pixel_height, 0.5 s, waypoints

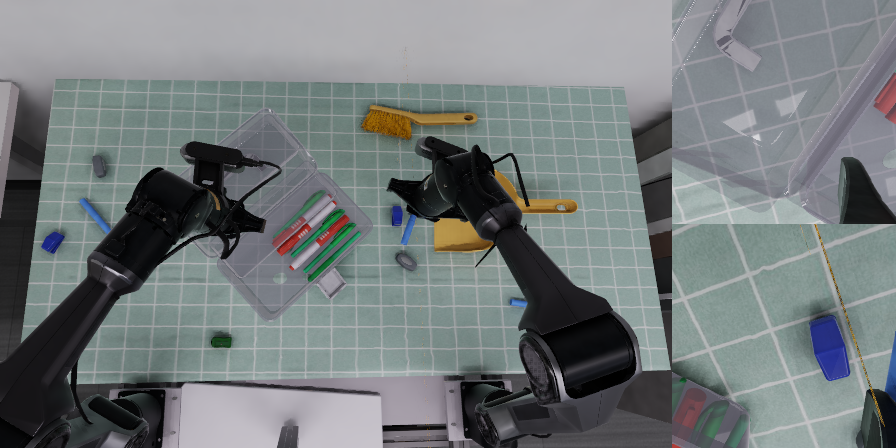R 196 780 199, -5 100 3, 93 6 -35, 10. L -126 696 158, 10 99 14, 97 -7 -23, 20. Camera 868, 6 98 21, 100 -6 0

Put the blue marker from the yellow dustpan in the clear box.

R358226105504536509490 L131214155491434502499
